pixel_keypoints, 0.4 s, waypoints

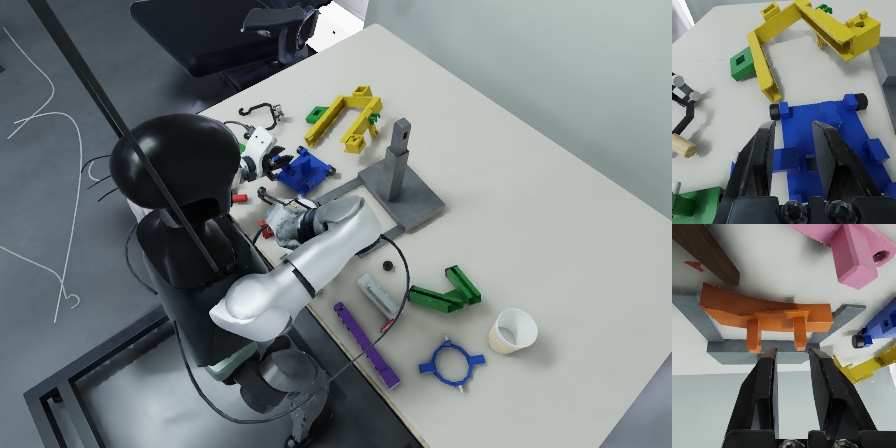R -17 -18 899, 44 -2 90, -69 -64 33, 20. L -118 -166 982, 65 -36 67, 69 66 -30, 26. Camera 824, 0 -52 -85

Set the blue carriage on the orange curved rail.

R483498449509518464500487459 L416431499461410494449397494
